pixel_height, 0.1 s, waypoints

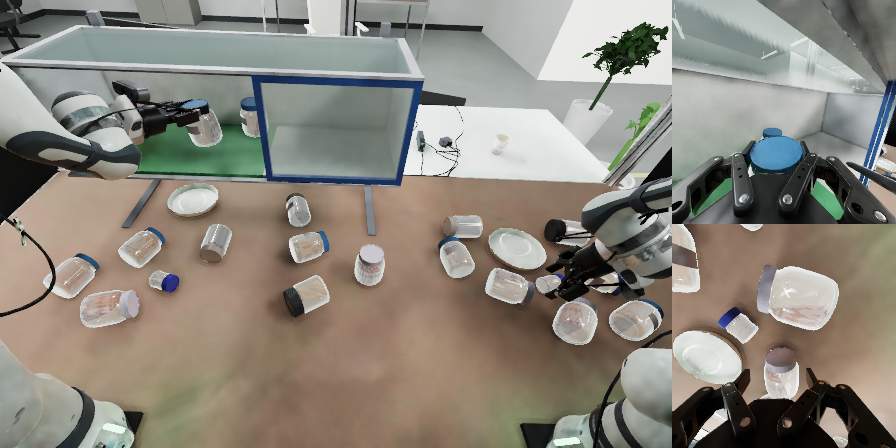R 604 710 501, -29 94 17, -42 3 -91, 88. L -370 402 858, 65 5 76, 76 -10 -64, 73. Camera 822, 2 71 71, 100 -3 0

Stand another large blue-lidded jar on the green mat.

R548283112501500500500 L206105400498497501489
